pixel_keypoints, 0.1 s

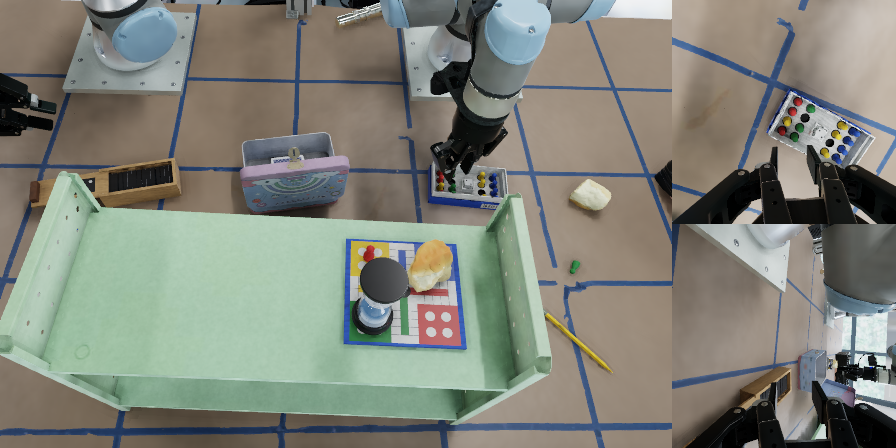R -495 -185 850, 82 11 56, 53 -50 -68, 40. L 215 -96 883, -4 50 87, 91 -33 24, 35. Camera 807, 5 -49 -87

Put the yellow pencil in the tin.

R135313500211355498216324502 L712363501694421502673437501
